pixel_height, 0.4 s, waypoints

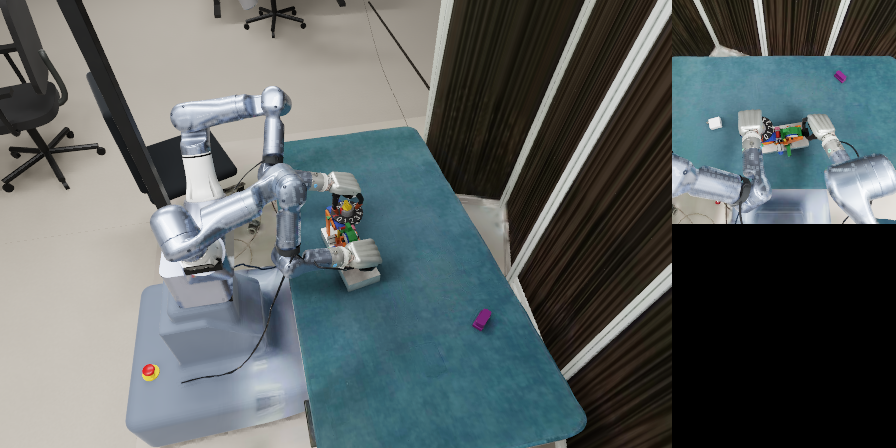R 55 1002 758, -26 71 66, 93 0 37, 0, tips -16 102 94, -38 109 128, -34 77 77, -48 82 64, -65 80 58. L 28 972 931, 6 98 -17, 94 0 35, 59, tips -4 88 128, 11 136 149, 13 82 72, 32 78 72, 49 80 66. Camera 1142, -1 75 67, 100 1 0

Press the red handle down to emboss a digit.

R357259132498500500499t500500500i500500500m500500500 L347209171500500499507t500500500i500499500
